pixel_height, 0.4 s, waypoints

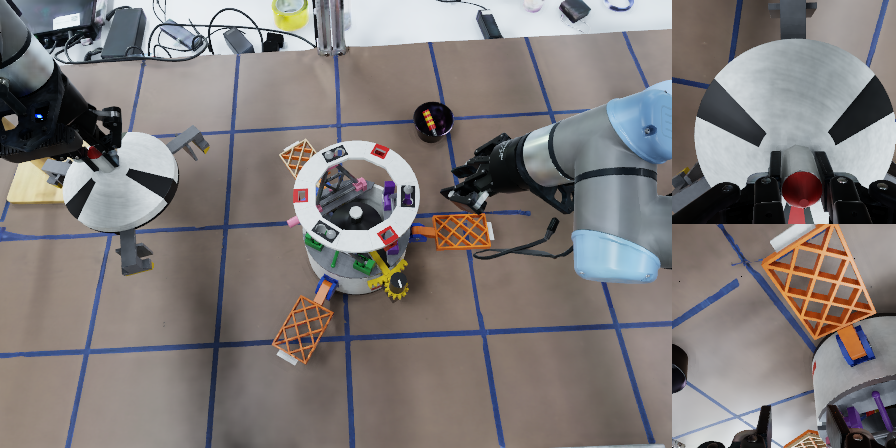R 170 631 364, -45 84 30, -50 4 -86, 42. L -376 538 363, 0 100 -1, -97 -1 -25, 27. Camera 803, -4 91 42, 100 4 0

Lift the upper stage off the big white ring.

R414267157492460490501 L105187185500495500473
